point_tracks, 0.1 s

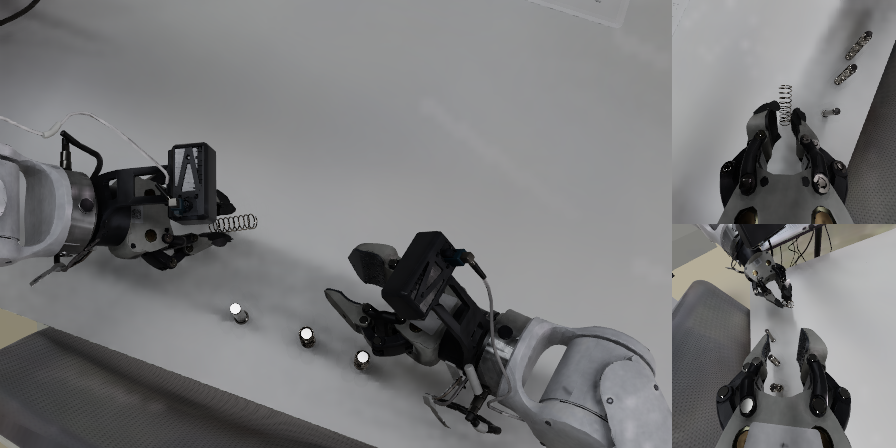R 9 51 787, -85 -38 36, 52 -74 42, 38. L -122 1 857, 74 7 67, 6 98 -17, 15. Camera 926, 0 -26 -96
0: (460.5, 333.4, 0.743)
1: (329.1, 303.0, 0.774)
2: (360.8, 255.0, 0.799)
10: (109.2, 216.6, 0.777)
11: (218.0, 242.0, 0.854)
12: (216.8, 208.4, 0.860)

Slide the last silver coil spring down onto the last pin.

0: (444.6, 328.6, 0.748)
1: (312.9, 300.6, 0.775)
2: (344.4, 251.5, 0.801)
10: (125.0, 226.1, 0.771)
11: (238.9, 246.9, 0.839)
12: (239.7, 227.1, 0.842)
